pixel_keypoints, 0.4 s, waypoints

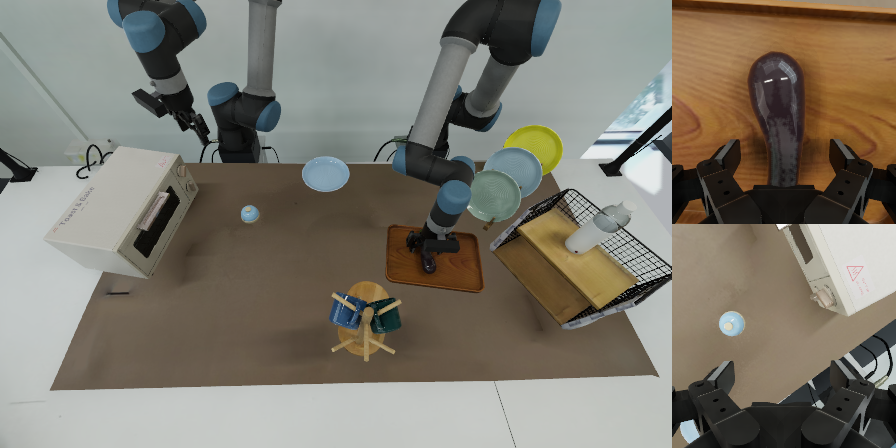R -402 -253 873, -2 53 85, -78 -54 31, 85. L 291 86 998, -1 55 83, -100 -5 2, 78. Camera 901, 2 -56 -83

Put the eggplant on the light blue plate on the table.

L599510501580539501598541502
